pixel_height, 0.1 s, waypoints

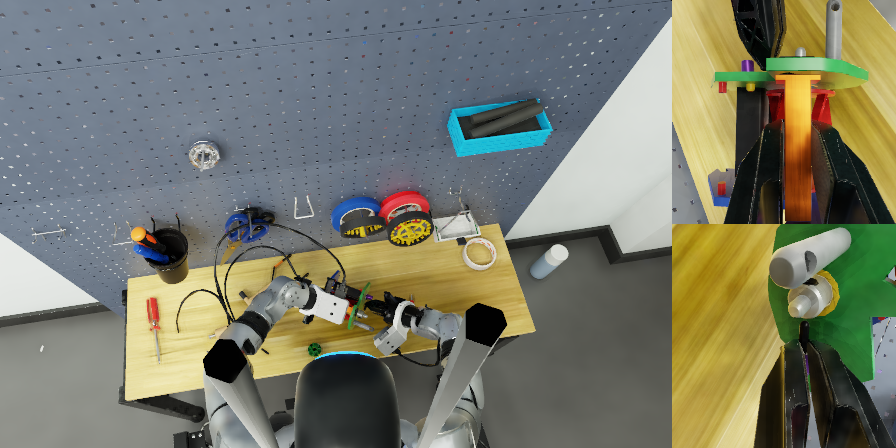R 87 1056 303, -72 58 38, -52 -82 26, 4. L 18 1026 293, 65 75 7, -33 36 -87, 13. Camera 1128, 1 90 43, 100 -1 0

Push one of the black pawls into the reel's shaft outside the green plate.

R371306071500500499496 L342306102501501500487
